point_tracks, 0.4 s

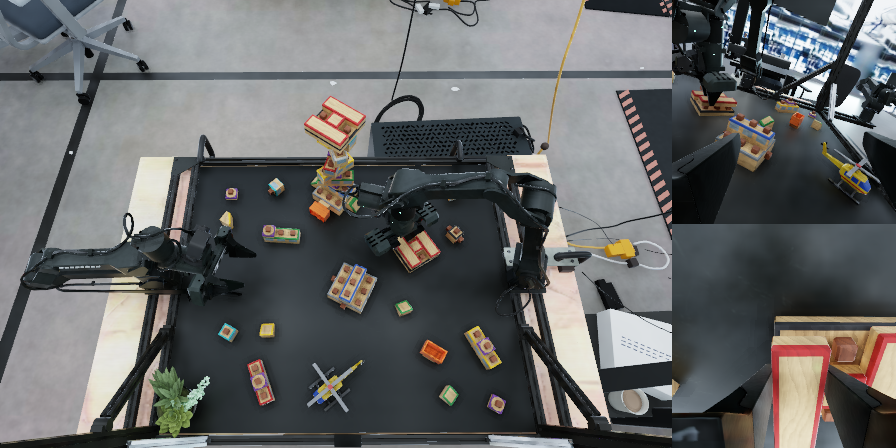R 170 50 1038, 9 54 84, 86 -47 21, 31. L -198 99 866, 99 15 -8, -16 69 -70, 80. Camera 1010, 0 -41 -91
0: (403.1, 217.6, 0.937)
1: (392.9, 247.7, 1.032)
2: (408.9, 238.3, 1.043)
10: (192.8, 260.8, 0.876)
11: (237.6, 287.7, 0.831)
12: (252.3, 252.5, 0.902)

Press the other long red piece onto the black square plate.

0: (402.8, 219.0, 0.945)
1: (397.4, 246.0, 1.043)
2: (403.7, 242.3, 1.047)
10: (192.7, 260.8, 0.876)
11: (237.6, 287.7, 0.831)
12: (252.3, 252.4, 0.901)
